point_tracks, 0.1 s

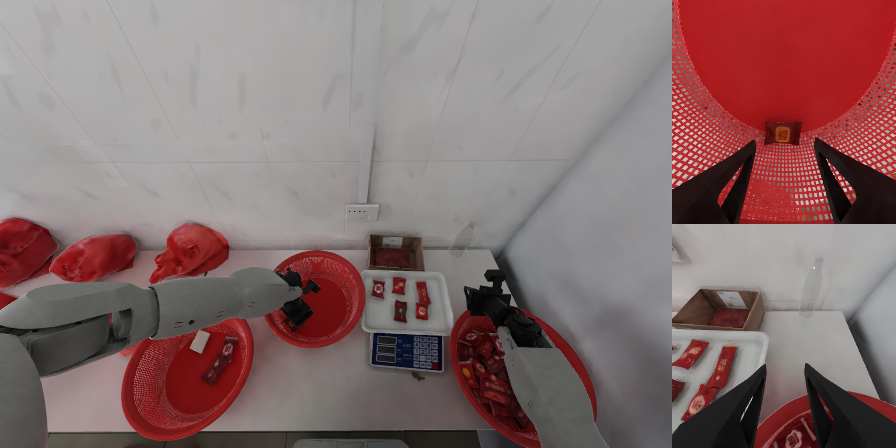R 429 204 792, 0 -24 97, 100 0 0, 45. L -138 309 856, -3 68 74, 72 52 -45, 69. Base. Camera 912, 0 -66 -75
0: (497.8, 312.0, 0.675)
1: (463.6, 289.6, 0.792)
2: (484.7, 289.6, 0.791)
10: (291.2, 299.8, 0.768)
11: (303.8, 325.4, 0.836)
12: (286.5, 307.2, 0.876)
base: (0.000, 0.000, 0.000)

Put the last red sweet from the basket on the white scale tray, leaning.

0: (497.8, 312.0, 0.675)
1: (463.6, 289.6, 0.792)
2: (484.8, 289.6, 0.792)
10: (291.9, 300.2, 0.772)
11: (303.6, 326.3, 0.839)
12: (286.4, 308.0, 0.880)
